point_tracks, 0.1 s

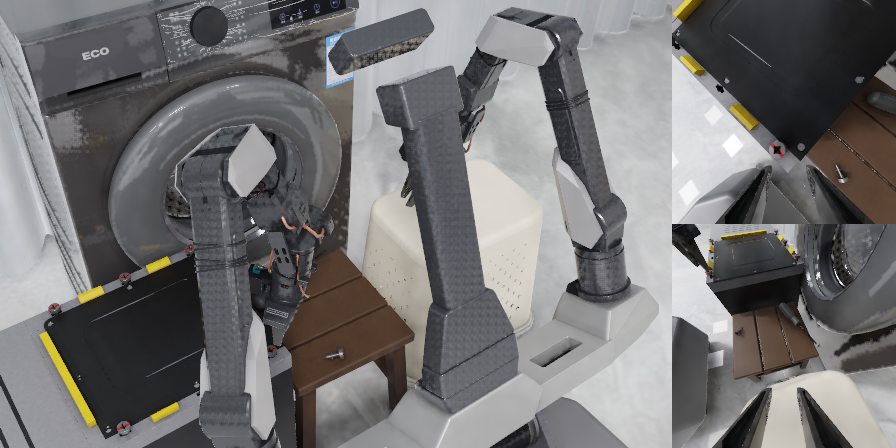R 139 -50 1543, -45 74 50, -27 -65 71, 19. L -88 181 1343, -15 79 60, 24 -56 79, 28. Camera 1467, 0 -74 -67
0: (441.5, 148.0, 1.483)
1: (412.6, 204.1, 1.529)
2: (405.7, 191.4, 1.557)
10: (291.2, 279.0, 1.271)
11: (286.9, 323.6, 1.362)
12: (278.6, 342.8, 1.324)

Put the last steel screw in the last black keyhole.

0: (441.6, 148.0, 1.483)
1: (412.6, 204.1, 1.529)
2: (405.7, 191.4, 1.556)
10: (316.9, 277.7, 1.294)
11: (306.0, 320.1, 1.385)
12: (300.0, 339.3, 1.348)
